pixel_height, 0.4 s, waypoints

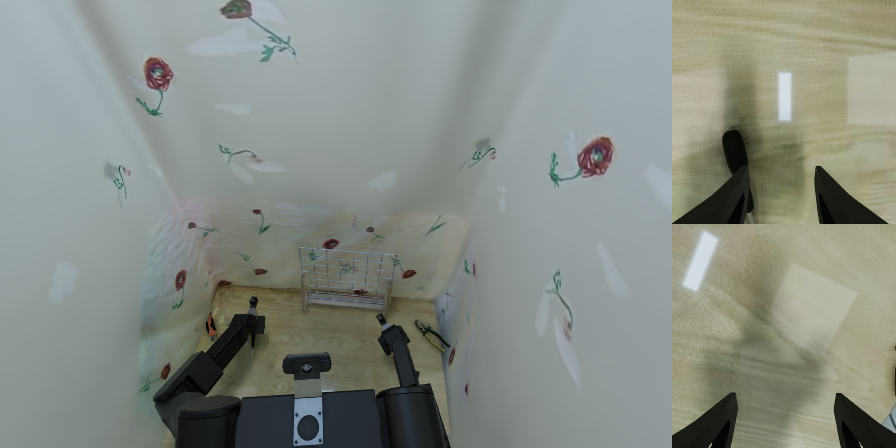R 222 1277 484, 21 96 20, 87 -28 41, 59. L -334 1271 552, 11 95 30, 99 -10 -5, 39. Camera 1347, -1 75 66, 100 1 0

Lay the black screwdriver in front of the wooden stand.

R422325050498498530501 L252329051471486509501
